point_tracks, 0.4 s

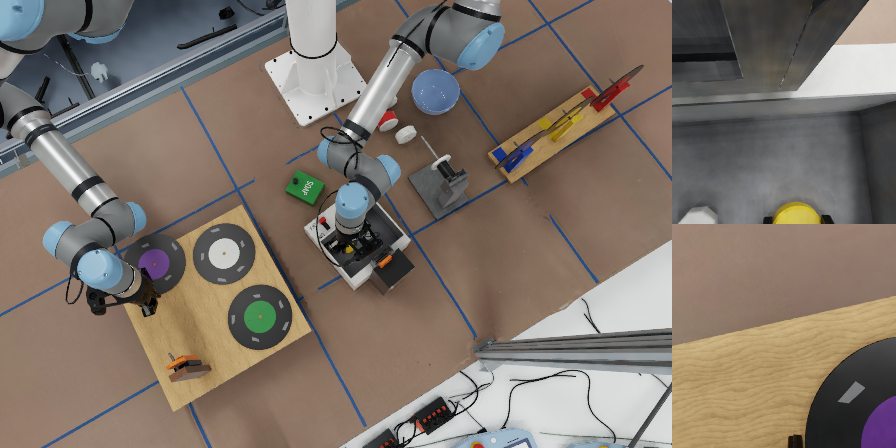R -482 193 1307, 2 29 96, -30 -91 28, 0. L 36 64 1431, 0 39 92, -82 53 -22, 37. Camera 1445, 0 -26 -97
0: (137.1, 289.1, 1.192)
1: (156.0, 299.8, 1.304)
2: (154.6, 292.6, 1.309)
10: (349.3, 230.4, 1.320)
11: (340.3, 251.2, 1.425)
12: (356.3, 240.6, 1.437)

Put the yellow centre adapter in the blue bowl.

0: (137.1, 289.1, 1.192)
1: (156.1, 299.8, 1.304)
2: (154.6, 292.6, 1.310)
10: (349.3, 230.0, 1.319)
11: (345.5, 247.3, 1.427)
12: (351.1, 243.6, 1.431)
